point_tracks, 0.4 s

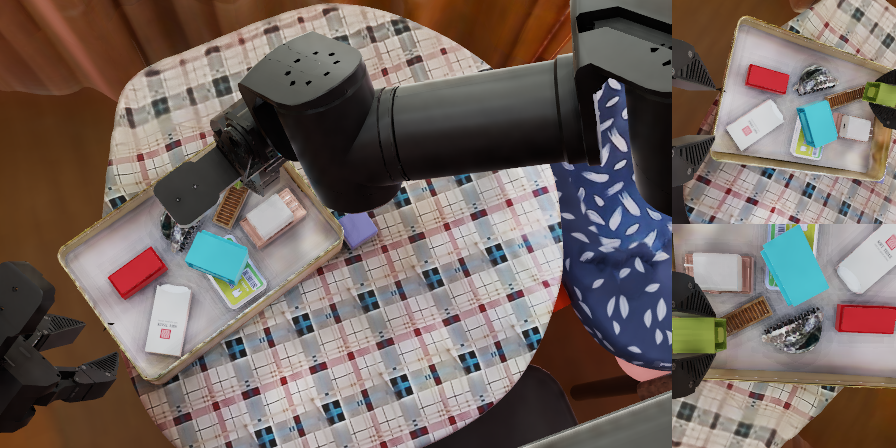R -110 -70 940, -20 13 97, -63 -78 -3, 32. L -260 131 828, 22 -2 97, 76 63 -16, 44. Camera 970, 0 -25 -97
0: (253.8, 142.1, 0.823)
1: (257.6, 182.1, 0.940)
2: (230.2, 148.5, 0.939)
10: (18.7, 371.7, 0.711)
11: (110.6, 368.7, 0.823)
12: (67.6, 329.2, 0.833)

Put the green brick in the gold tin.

0: (252.3, 149.7, 0.843)
1: (248.0, 177.3, 0.959)
2: (238.0, 164.3, 0.959)
10: (18.8, 371.7, 0.711)
11: (110.9, 368.9, 0.823)
12: (67.6, 329.1, 0.833)
